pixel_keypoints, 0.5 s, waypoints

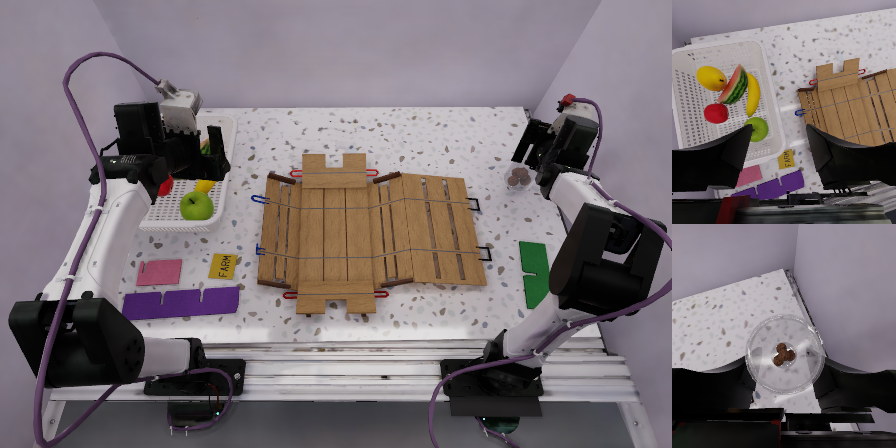R 477 -170 907, 28 -51 81, 95 28 -15, 71. L -271 -130 793, 19 -38 91, 98 15 -15, 87. Camera 850, 0 -50 -87

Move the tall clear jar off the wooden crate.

R706431517682394513713405517 L336429500
